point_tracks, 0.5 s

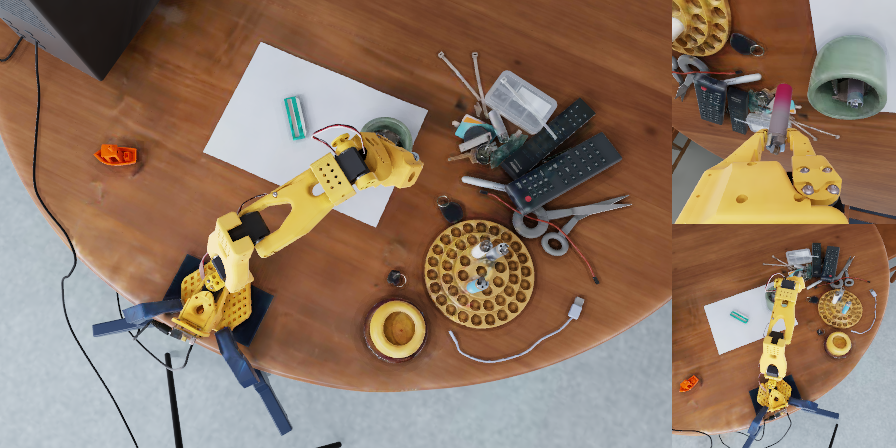R 97 -87 788, 52 -11 85, -74 -55 38, 16. Camera 880, 0 -22 -98
0: (365.7, 161.4, 0.686)
1: (418.6, 166.3, 0.781)
2: (397.5, 152.7, 0.795)

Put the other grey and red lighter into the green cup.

0: (336.4, 138.6, 0.697)
1: (381.7, 136.2, 0.798)
2: (369.1, 131.1, 0.805)
